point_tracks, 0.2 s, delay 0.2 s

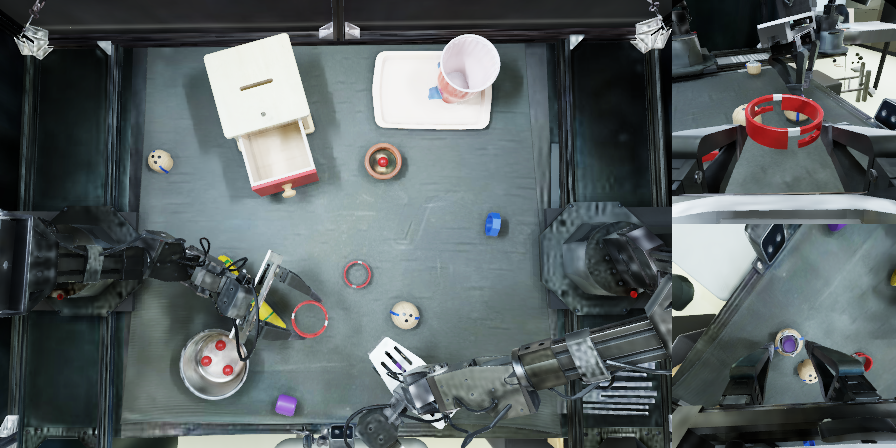R 100 257 766, -18 26 95, -70 -71 6, 46. L -45 154 737, 90 42 9, -42 91 -7, 56. Camera 849, -1 -8 -100
0: (419.8, 378.9, 0.652)
1: (408.1, 388.0, 0.764)
2: (380.9, 359.7, 0.768)
10: (241.8, 287.2, 0.726)
11: (298.9, 338.4, 0.735)
12: (318.5, 295.8, 0.740)

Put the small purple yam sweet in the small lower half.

0: (418.6, 373.5, 0.670)
1: (407.6, 382.8, 0.782)
2: (381.3, 355.0, 0.786)
10: (241.8, 287.2, 0.726)
11: (304.0, 327.2, 0.736)
12: (313.3, 306.9, 0.739)
